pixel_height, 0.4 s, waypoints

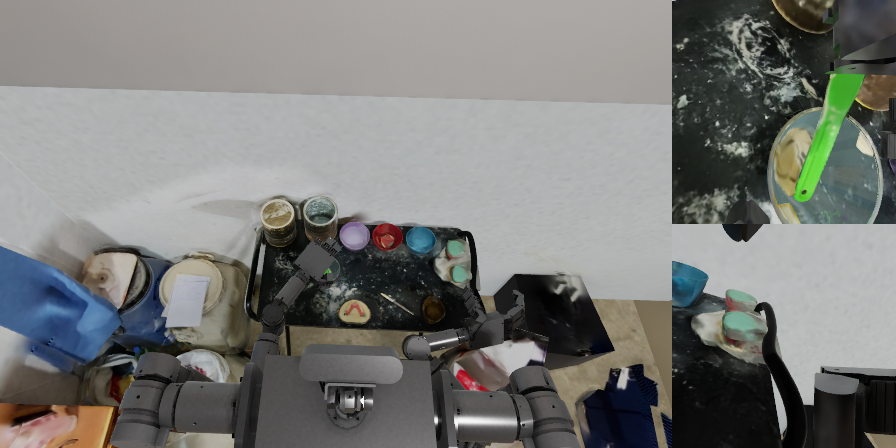R 478 1180 431, 6 33 94, -94 -30 16, 124, tips -60 -28 152, -103 -169 146, -79 -190 142, -6 -90 64. L -34 1267 570, -3 100 -2, 13 3 99, 110, tips -60 55 144, -85 176 130, -65 206 125, -11 105 32. Camera 1335, 1 86 51, 100 -1 0

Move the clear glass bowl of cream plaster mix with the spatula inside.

Ri500500500 L322269057500500500503t500500500i500499500m500499500r500500500
